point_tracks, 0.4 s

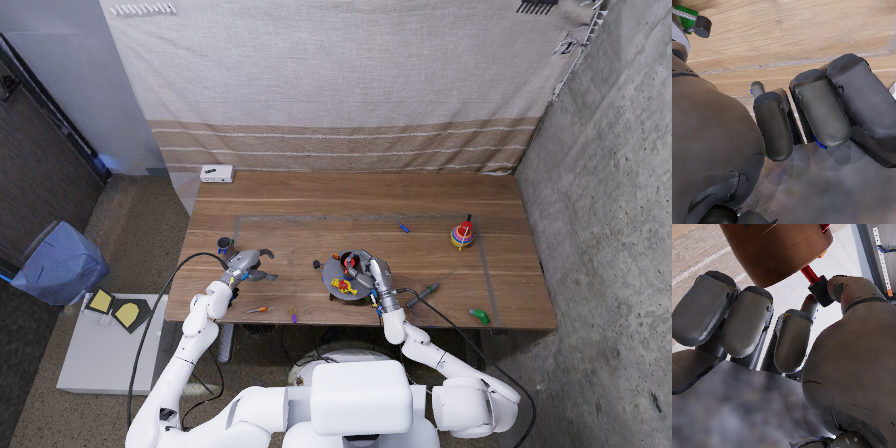R 45 124 1310, -87 -28 40, -41 87 -27, 14, tips -45 -154 228, -44 -173 229, -22 -142 136, 2 -144 130, 17 -149 127. L -221 153 1323, 47 41 79, -28 -78 57, 63, tips -80 134 216, -80 209 217, -40 150 120, -16 154 117, 1 158 112. Camera 1402, -2 -54 -84
0: (381.6, 272.0, 1.263)
1: (351.2, 255.9, 1.315)
2: (347.3, 264.8, 1.306)
3: (-0.045, -0.154, 0.228)
4: (-0.044, -0.173, 0.229)
5: (-0.022, -0.142, 0.136)
6: (0.002, -0.144, 0.130)
7: (0.017, -0.149, 0.127)
10: (249.5, 256.5, 1.229)
11: (269.8, 258.4, 1.347)
12: (274.2, 278.7, 1.300)
13: (-0.080, 0.134, 0.216)
14: (-0.080, 0.209, 0.217)
15: (-0.040, 0.150, 0.120)
16: (-0.016, 0.154, 0.117)
17: (0.001, 0.158, 0.112)

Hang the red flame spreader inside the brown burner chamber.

0: (382.0, 271.1, 1.268)
1: (350.5, 257.9, 1.319)
2: (348.1, 262.9, 1.311)
10: (249.4, 256.6, 1.229)
11: (269.7, 258.5, 1.347)
12: (274.1, 278.6, 1.300)
14: (-0.081, 0.210, 0.216)
